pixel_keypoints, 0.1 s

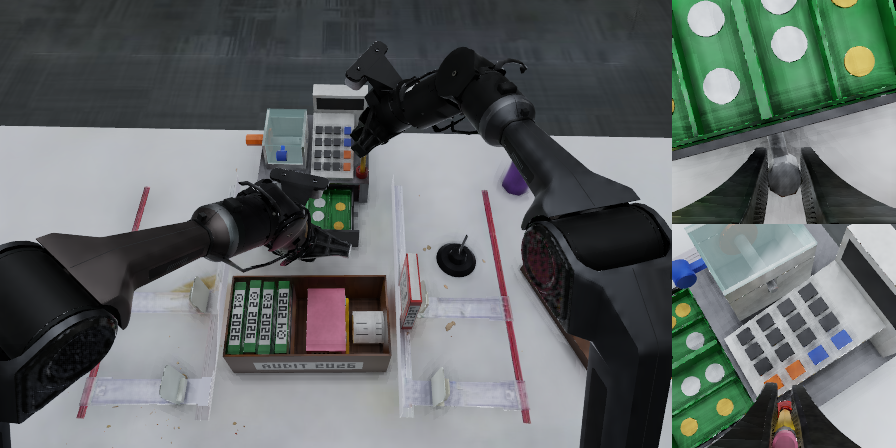R 40 -141 724, -49 19 85, 54 -70 46, 7. L -52 35 746, 9 21 97, 97 22 -14, 17. Camera 692, 0 -54 -84

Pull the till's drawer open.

R577298468523353474530340470 L453517492473542495460539491
